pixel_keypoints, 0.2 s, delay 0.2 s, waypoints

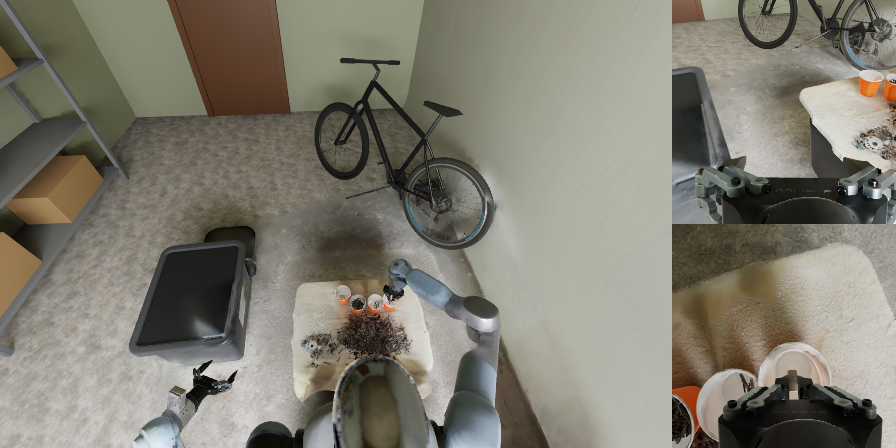R 260 364 1397, 0 61 80, 96 22 -17, 10. L -400 509 1053, 27 -21 94, 95 23 -22, 103. Camera 1356, -1 -67 -74

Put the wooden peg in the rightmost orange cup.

R557601522552616520555617522
